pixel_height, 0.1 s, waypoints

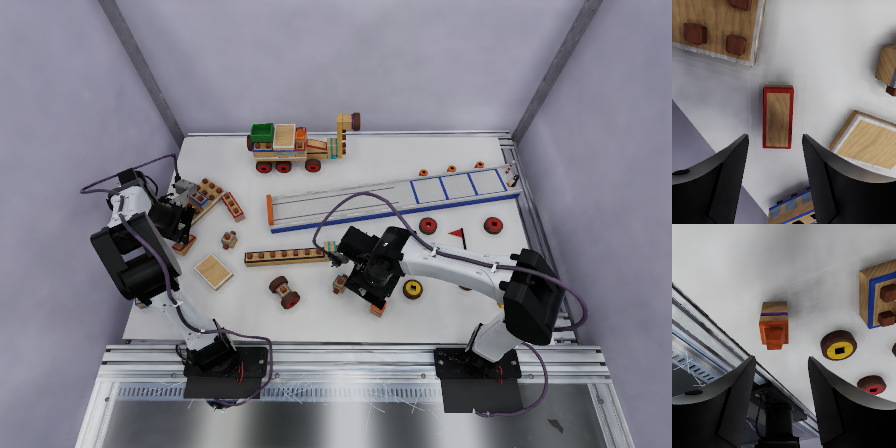R 93 867 315, -11 99 9, 51 -2 86, 49. L -461 902 503, 12 95 30, 93 1 -37, 51. Camera 960, -2 86 51, 100 2 0

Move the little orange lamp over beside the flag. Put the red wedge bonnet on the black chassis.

R378296090500497503501 L180236058502502498499
